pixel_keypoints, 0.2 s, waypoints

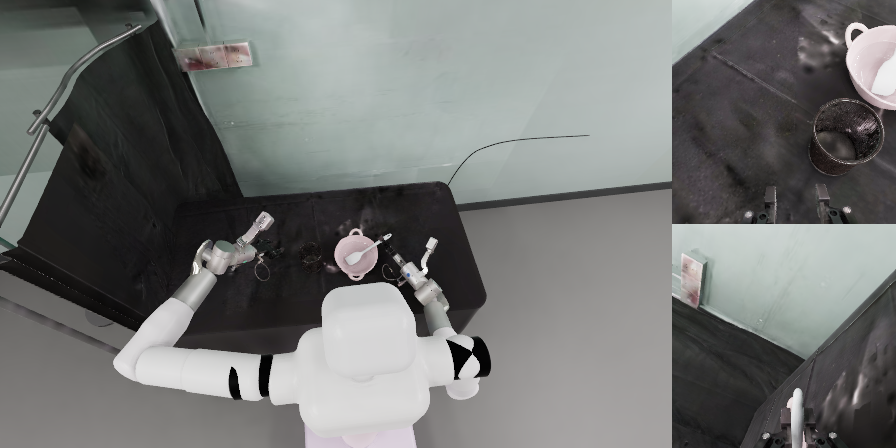R 177 60 1355, -59 -72 38, 38 17 91, 10. L -210 81 1253, 51 -8 86, 72 58 -38, 33. Camera 1271, -1 -53 -84

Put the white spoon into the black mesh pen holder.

R568551481545516484546516476 L417542500447542498435527502
